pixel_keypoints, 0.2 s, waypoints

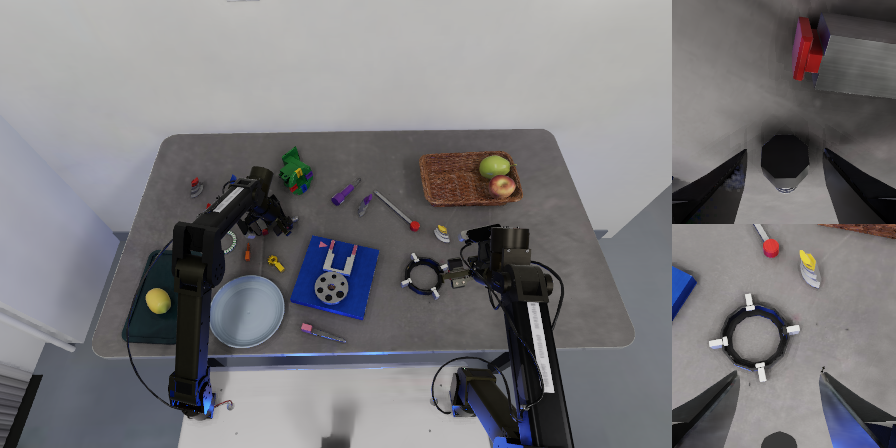R 286 92 840, -7 -2 100, 98 -18 6, 49. L -150 -8 1152, 35 31 88, -55 -70 46, 46. Camera 986, -3 -53 -85

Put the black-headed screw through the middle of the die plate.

R656573500613567499645557501 L431477502449494493452502511
